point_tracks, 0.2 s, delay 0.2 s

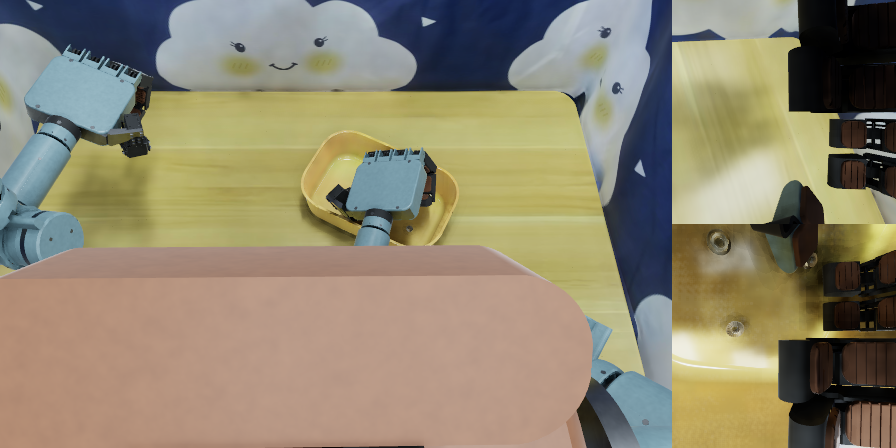R 95 -49 957, 31 44 84, -59 79 -19, 19, tips -71 -79 102, -72 -106 109, -50 -118 108, -14 -82 63, 5 -92 52. L -301 -146 825, -17 42 89, -10 -91 41, 21, tips -72 82 101, -70 109 105, -48 122 106, -12 82 60, 8 91 52. Camera 846, 1 -44 -90
0: (373.7, 157.6, 0.856)
1: (398.3, 186.5, 0.961)
2: (385.2, 204.3, 0.953)
3: (-0.071, -0.079, 0.102)
4: (-0.072, -0.106, 0.109)
5: (-0.050, -0.118, 0.108)
6: (-0.014, -0.082, 0.063)
7: (0.005, -0.092, 0.052)
10: (116.9, 70.8, 0.718)
11: (132.3, 113.4, 0.834)
12: (130.9, 136.4, 0.817)
13: (-0.072, 0.082, 0.101)
14: (-0.070, 0.109, 0.105)
15: (-0.048, 0.122, 0.106)
16: (-0.012, 0.082, 0.060)
17: (0.008, 0.091, 0.052)

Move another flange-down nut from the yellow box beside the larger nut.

0: (371.4, 155.5, 0.853)
1: (396.4, 183.4, 0.959)
2: (383.2, 202.6, 0.951)
5: (-0.050, -0.117, 0.107)
10: (116.8, 70.8, 0.718)
11: (132.2, 113.1, 0.834)
12: (130.8, 136.6, 0.817)
13: (-0.072, 0.082, 0.100)
